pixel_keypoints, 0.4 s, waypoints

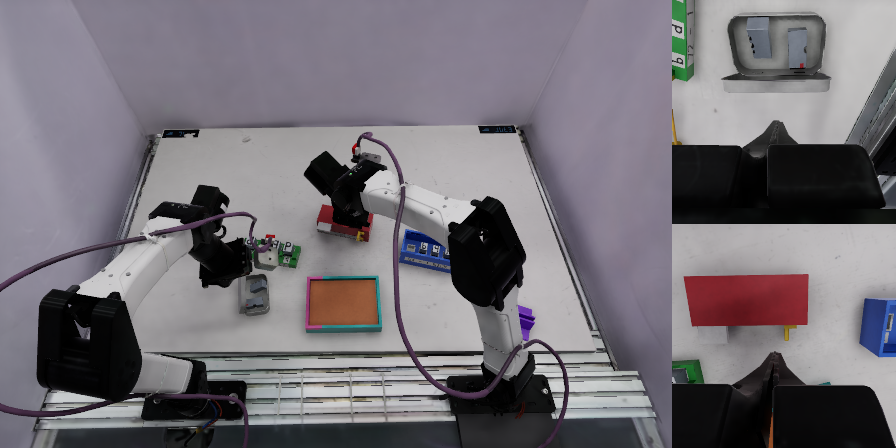R 43 -10 936, 16 0 99, 96 22 -16, 0. L -234 126 875, 28 51 82, 14 82 -56, 0. Camera 881, -2 -56 -83

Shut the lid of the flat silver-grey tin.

R511493501514493500523496500 L365554518394595516394583516
